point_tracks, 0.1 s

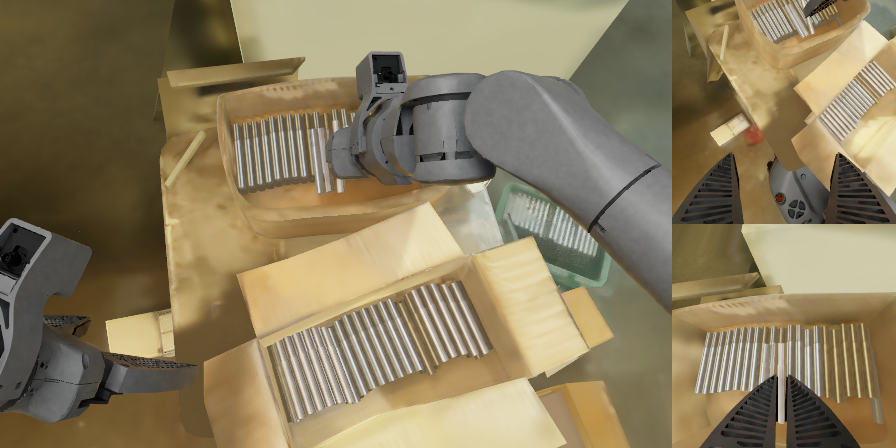R 7 -95 775, -25 -5 97, 97 -7 25, 9. L -200 125 554, 20 19 96, 92 31 -25, 119. Base. Camera 1508, 3 -32 -95
0: (368.2, 148.5, 0.659)
1: (331.1, 155.7, 0.771)
2: (351.6, 154.8, 0.779)
10: (50.6, 354.7, 0.439)
11: (194.0, 377.0, 0.537)
12: (78.0, 325.2, 0.572)
base: (0.000, 0.000, 0.000)

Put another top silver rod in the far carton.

0: (366.8, 150.3, 0.663)
1: (324.8, 157.5, 0.774)
2: (355.5, 156.1, 0.785)
10: (50.6, 354.5, 0.439)
11: (194.0, 376.9, 0.537)
12: (78.0, 325.1, 0.572)
